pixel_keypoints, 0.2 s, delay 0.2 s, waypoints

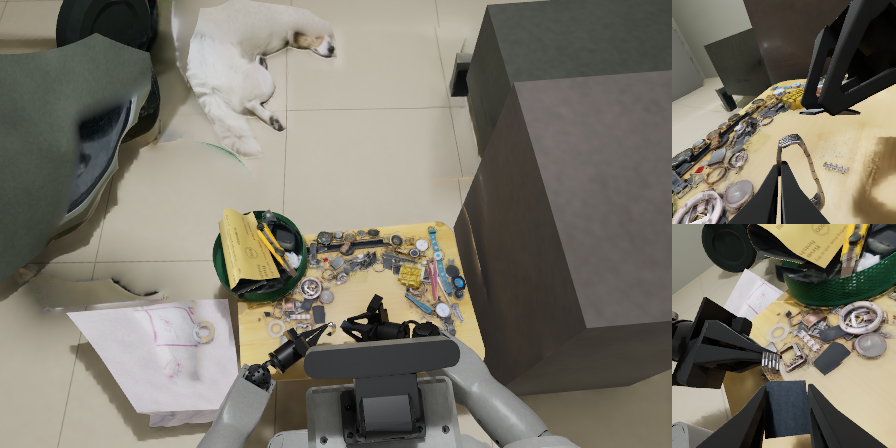R 34 261 1417, -88 -9 46, 44 -53 73, 28. L -32 271 1438, 78 -53 33, 58 81 -7, 2. Camera 1504, -1 -45 -89

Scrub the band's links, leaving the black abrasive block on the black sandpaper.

R556664500511654506514647492 L451696500490657500486651500
